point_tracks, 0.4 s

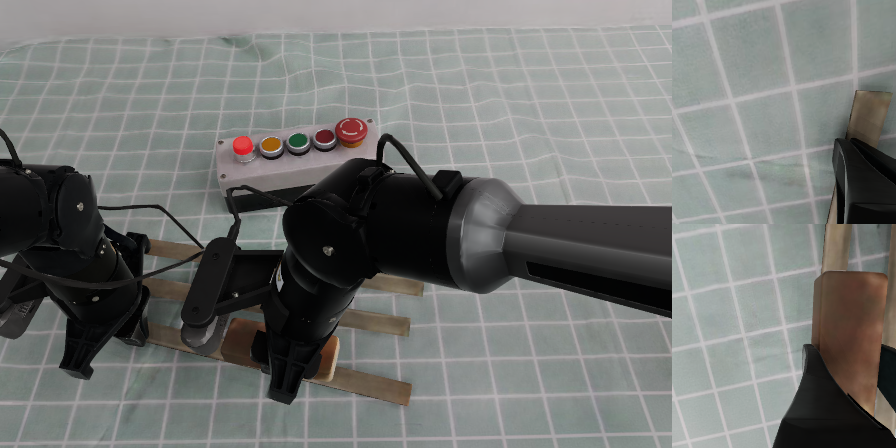R -49 108 497, -28 54 79, 22 -77 60, 38. L -204 110 554, 3 60 80, 21 -79 58, 0. Camera 517, -3 -60 -80
0: (314.9, 283.3, 0.402)
1: (272.6, 374.0, 0.479)
2: (290.3, 316.1, 0.514)
10: (85.7, 270.4, 0.458)
11: (136.9, 325.0, 0.560)
12: (128.5, 343.0, 0.548)

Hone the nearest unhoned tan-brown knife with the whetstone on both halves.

0: (280.3, 285.5, 0.405)
1: (244.3, 370.3, 0.486)
2: (261.5, 318.6, 0.516)
10: (87.3, 274.3, 0.461)
11: (137.0, 330.0, 0.561)
12: (128.4, 347.8, 0.549)
